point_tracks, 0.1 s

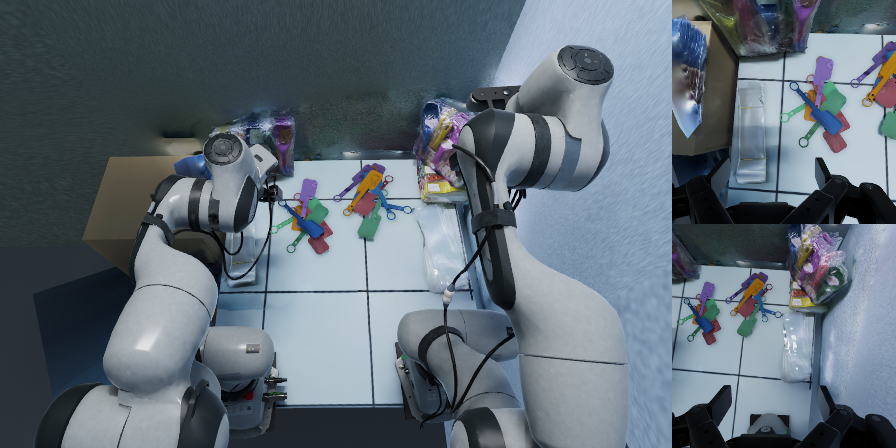R 298 -110 815, -2 24 97, 100 -8 4, 90. L -214 -55 1037, -3 22 97, 100 -5 5, 90. Camera 1183, -1 -48 -88
0: (503.6, 146.2, 0.699)
1: (452.7, 173.0, 0.813)
2: (504.2, 169.2, 0.818)
10: (247.0, 189.4, 0.920)
11: (276.2, 202.4, 1.039)
12: (234.6, 204.3, 1.034)

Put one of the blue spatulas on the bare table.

0: (517.4, 115.9, 0.641)
1: (462.8, 158.3, 0.750)
2: (519.0, 154.5, 0.753)
10: (282.2, 180.3, 0.983)
11: (307.1, 198.5, 1.097)
12: (268.0, 201.0, 1.094)
